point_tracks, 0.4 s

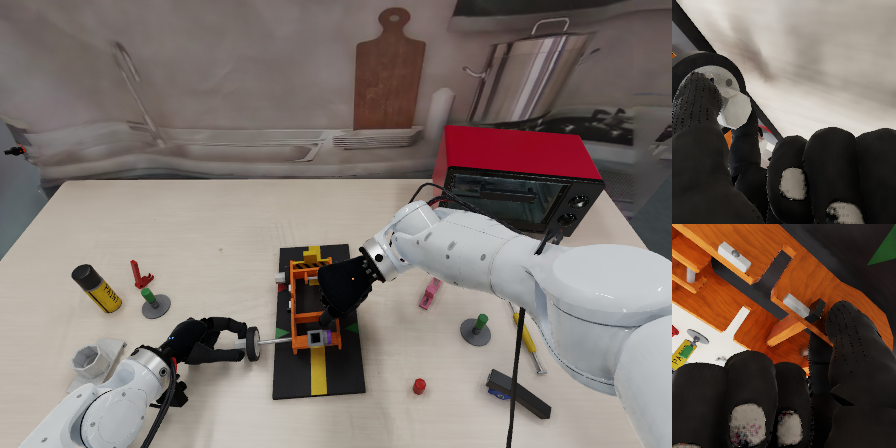R 1 187 695, 5 86 51, 99 -9 5, 1, tips 8 -150 185, 10 -158 177, -4 -127 90, 6 -125 86, 10 -127 69. L -180 230 688, 88 35 32, -10 -53 84, 18, tips -19 145 188, -17 166 179, -11 134 94, -1 132 79, 10 126 67. Camera 699, -2 -68 -73
0: (333.4, 271.6, 0.633)
1: (331.1, 321.2, 0.694)
2: (342.0, 320.1, 0.695)
3: (0.008, -0.150, 0.185)
4: (0.010, -0.158, 0.177)
5: (-0.004, -0.127, 0.090)
6: (0.006, -0.125, 0.086)
7: (0.010, -0.127, 0.069)
10: (177.5, 328.5, 0.649)
11: (242.9, 336.6, 0.704)
12: (240.5, 352.7, 0.672)
13: (-0.019, 0.145, 0.188)
14: (-0.017, 0.166, 0.179)
15: (-0.011, 0.134, 0.094)
16: (-0.001, 0.132, 0.079)
17: (0.010, 0.126, 0.067)

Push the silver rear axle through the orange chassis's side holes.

0: (333.4, 262.8, 0.637)
1: (331.7, 316.3, 0.690)
2: (342.1, 315.3, 0.690)
3: (0.008, -0.150, 0.184)
10: (175.4, 320.6, 0.644)
11: (240.5, 335.5, 0.687)
12: (239.0, 343.5, 0.670)
